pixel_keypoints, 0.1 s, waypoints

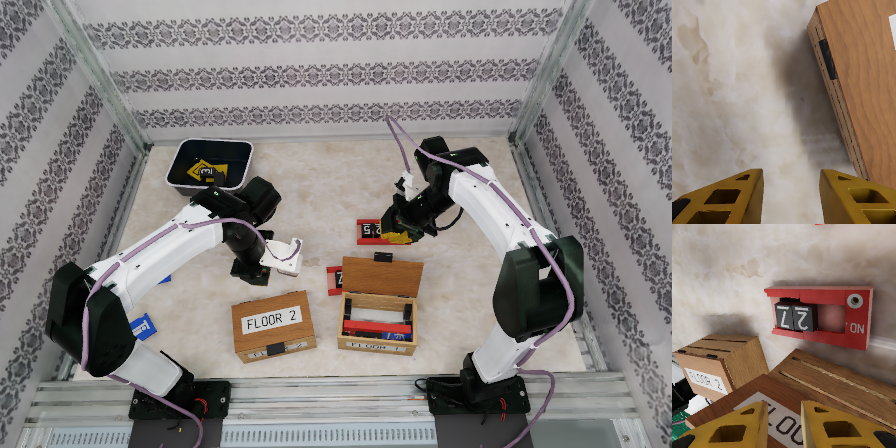R 111 25 848, -55 51 67, 84 34 43, 13. L -149 100 858, 18 52 83, -15 85 -50, 25. Camera 893, -3 -56 -83

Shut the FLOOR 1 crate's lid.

R592471492546511496556517494 L394528502413585499419561496
